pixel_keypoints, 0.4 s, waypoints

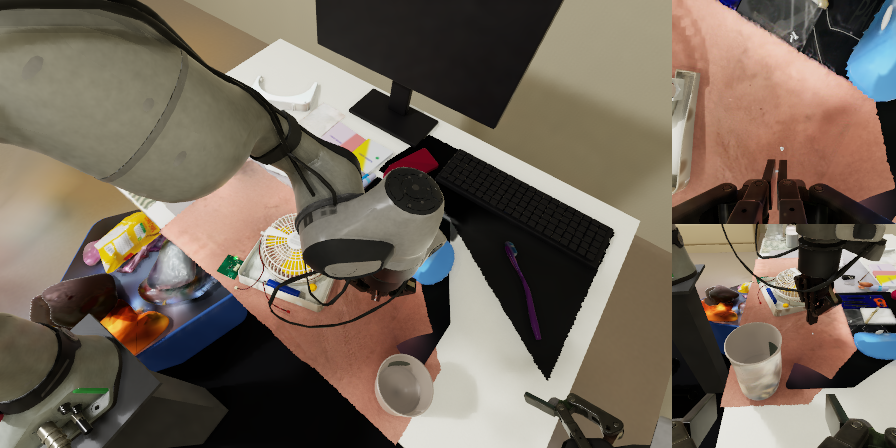R 238 274 466, -62 -16 77, 65 -65 39, 88. L 81 141 687, -1 51 86, 98 16 -9, 6. Camera 715, 0 -52 -86

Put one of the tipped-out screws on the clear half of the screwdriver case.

R783880500 L547569502544606501535603501
